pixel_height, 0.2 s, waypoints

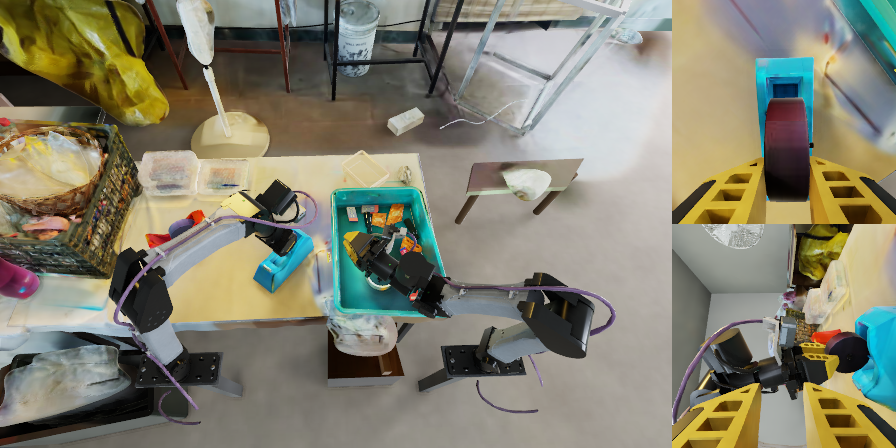R 46 762 397, -76 2 65, 2 100 -1, 23. L -130 850 442, 17 96 24, 79 1 -61, 22. Camera 987, 2 87 50, 100 -2 0

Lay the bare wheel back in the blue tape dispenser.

R349240224499500500499 L284238126503500498488
